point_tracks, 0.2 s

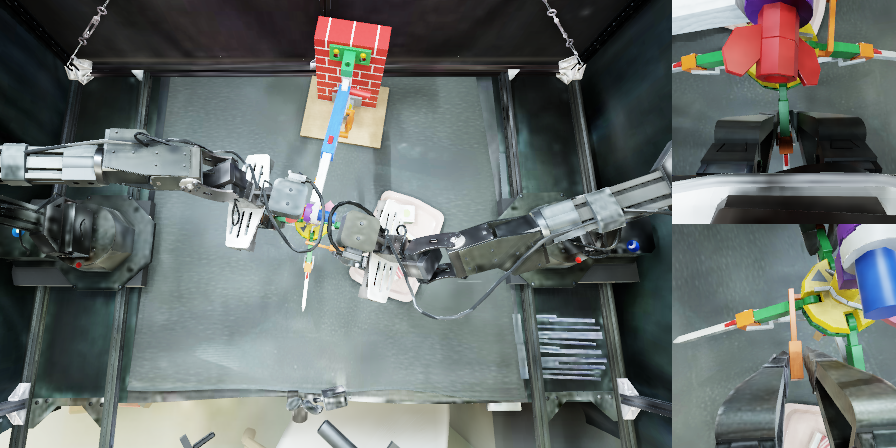R 4 42 671, -72 -1 69, 23 -94 23, 7. L -96 -8 705, 43 30 85, -18 95 -25, 8. Camera 877, 1 -23 -97
0: (398.2, 253.5, 0.588)
1: (336.5, 257.2, 0.668)
2: (340.3, 241.4, 0.674)
10: (237.1, 194.3, 0.603)
11: (279.5, 226.8, 0.701)
12: (282.8, 211.9, 0.708)

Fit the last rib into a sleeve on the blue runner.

0: (398.4, 254.2, 0.589)
1: (337.8, 255.7, 0.671)
2: (340.5, 244.2, 0.675)
10: (237.6, 194.1, 0.604)
11: (278.2, 230.4, 0.701)
12: (283.5, 207.7, 0.711)
